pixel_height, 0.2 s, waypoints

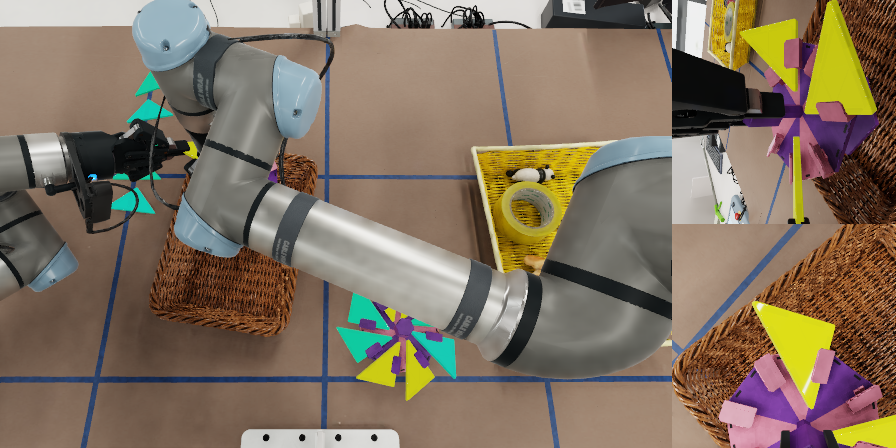R -163 653 337, 0 100 0, -75 0 -66, 27. L -260 648 382, 77 50 40, -44 87 -24, 5. Camera 812, 1 94 35, 100 -1 0

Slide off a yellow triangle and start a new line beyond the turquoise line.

R236173159500500500473 L131140193499495500495
